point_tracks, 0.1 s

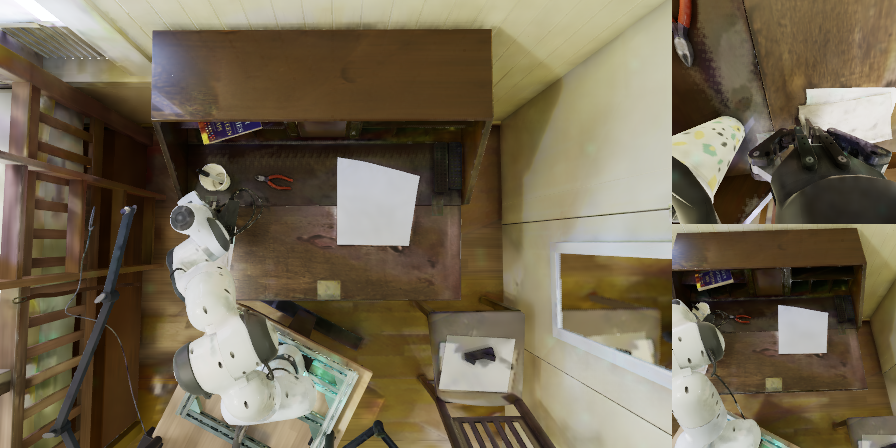R -408 -10 1445, 0 1 100, -16 99 -1, 9. Camera 1458, 0 -4 -100
0: (208.3, 220.3, 1.325)
1: (219.6, 217.0, 1.445)
2: (218.2, 225.2, 1.445)

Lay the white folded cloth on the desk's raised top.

0: (206.3, 223.2, 1.306)
1: (217.7, 221.8, 1.426)
2: (216.7, 227.6, 1.425)
